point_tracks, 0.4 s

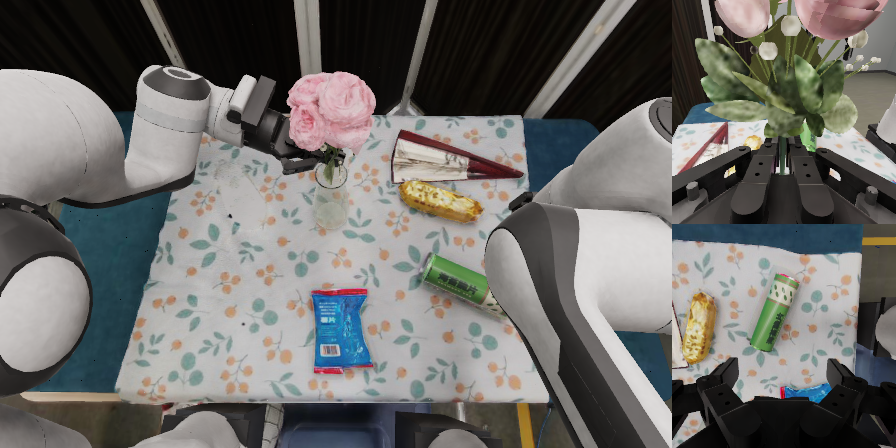R 267 55 571, 2 38 92, -6 92 -38, 85. L -4 -121 671, 93 33 13, -27 89 -37, 6. Camera 854, 1 -37 -93
0: (552.0, 231.3, 0.460)
1: (507.2, 228.0, 0.591)
2: (515.7, 294.3, 0.551)
10: (269.4, 132.0, 0.655)
11: (331.6, 162.6, 0.666)
12: (335.5, 150.6, 0.676)

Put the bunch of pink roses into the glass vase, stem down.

10: (271.3, 141.3, 0.685)
11: (330.7, 170.2, 0.698)
12: (333.8, 161.3, 0.705)
